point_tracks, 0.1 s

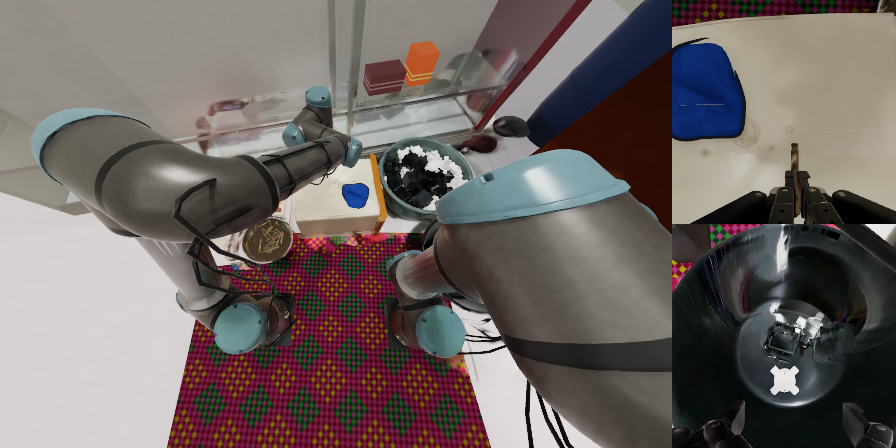R 587 105 658, 1 38 92, 10 -92 38, 87. L -39 -242 820, 3 39 92, -100 3 2, 7. Camera 747, -1 -38 -93
0: (536.9, 244.3, 0.547)
1: (507.2, 269.5, 0.638)
2: (499.9, 239.4, 0.679)
10: (324.6, 147.6, 0.710)
11: (324.0, 168.7, 0.821)
12: (330.1, 168.5, 0.820)

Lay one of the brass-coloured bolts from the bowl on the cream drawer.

0: (537.0, 244.2, 0.547)
1: (507.3, 269.5, 0.638)
2: (500.0, 239.4, 0.679)
10: (351.7, 146.2, 0.748)
11: (348.3, 166.6, 0.859)
12: (352.7, 166.4, 0.858)
